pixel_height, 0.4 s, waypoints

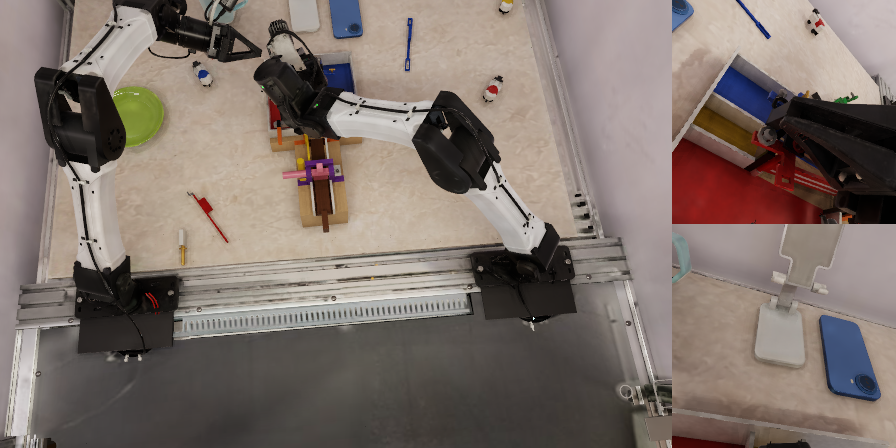R -80 796 595, -4 33 94, 94 -30 15, 13. L -171 778 591, 91 42 -1, 32 -69 -65, 31. Camera 912, 0 96 28, 100 0 0

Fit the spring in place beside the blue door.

R301053119499501501488 L253051134500501500501
